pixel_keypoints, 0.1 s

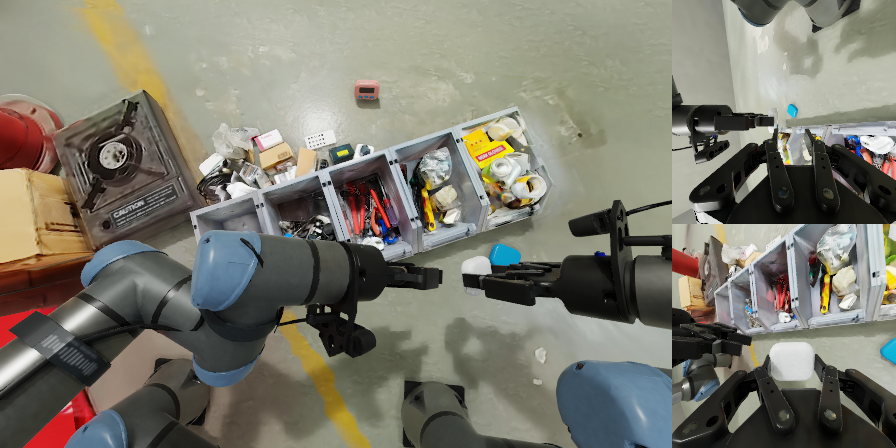R 240 86 420, -54 8 84, 83 -11 55, 65. L 141 82 402, 83 14 53, -55 7 84, 43. Camera 653, -4 -14 -99

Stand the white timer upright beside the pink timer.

R738590498635570530649581471 L549579401592578417626585417
